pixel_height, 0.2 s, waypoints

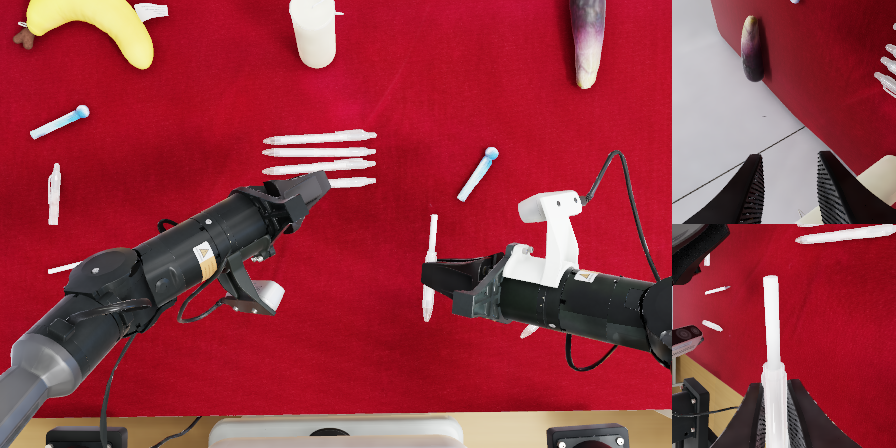R 99 650 -17, -79 60 17, 62 77 14, 10. L -31 673 72, 73 49 48, -55 84 -2, 24. Camera 853, -1 100 5, 100 1 0

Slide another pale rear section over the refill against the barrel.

R439263210501501501490 L247162166496473511502
